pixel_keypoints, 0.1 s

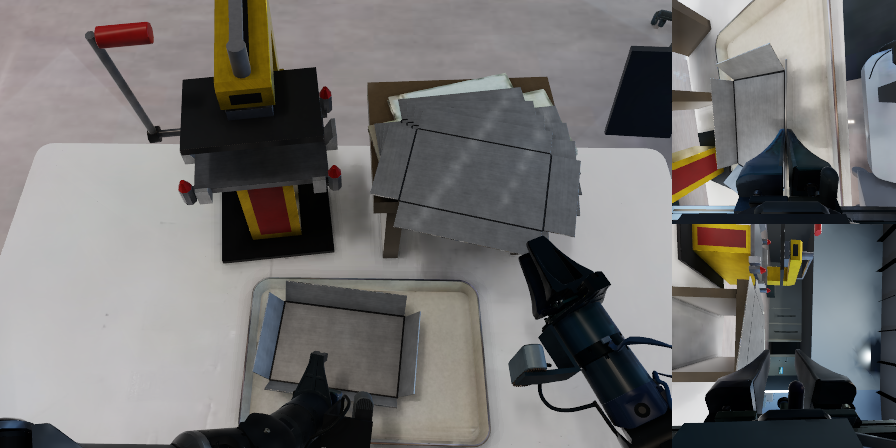R 227 36 653, -40 -80 45, -4 -47 -88, 30. L -5 243 800, 35 1 94, -11 99 3, 2. Camera 878, -3 -49 -87

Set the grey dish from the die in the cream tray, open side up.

R761689500694560497705534503 L463799499497766499499748499
